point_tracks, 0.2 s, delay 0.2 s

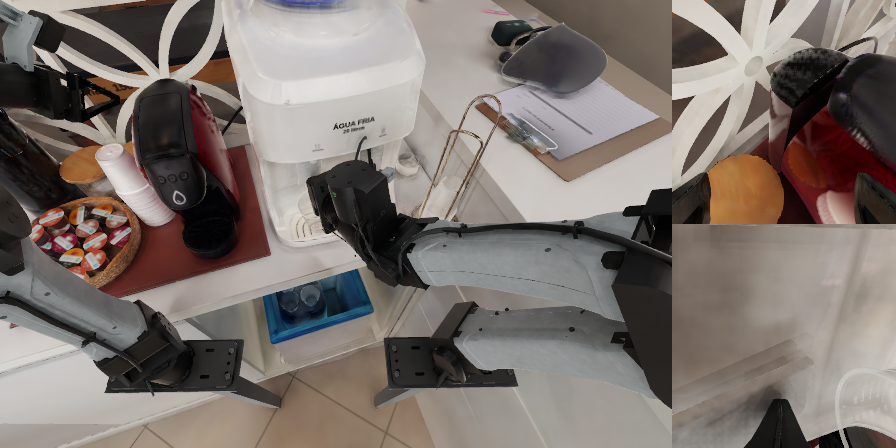R -38 -78 549, -46 -52 72, 17 75 64, 0. L -403 -218 506, 37 -29 88, 90 36 -26, 72. Camera 571, 0 -55 -83
0: (347.2, 213.7, 0.462)
1: (313.9, 176.3, 0.542)
2: (316.3, 185.6, 0.555)
10: (-3.0, 85.3, 0.401)
11: (113.9, 100.1, 0.494)
12: (76.1, 86.5, 0.518)

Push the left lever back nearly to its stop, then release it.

0: (346.8, 211.6, 0.459)
1: (313.2, 173.0, 0.538)
2: (315.4, 182.4, 0.551)
10: (7.1, 80.3, 0.418)
11: (119.5, 94.8, 0.506)
12: (85.2, 79.7, 0.534)
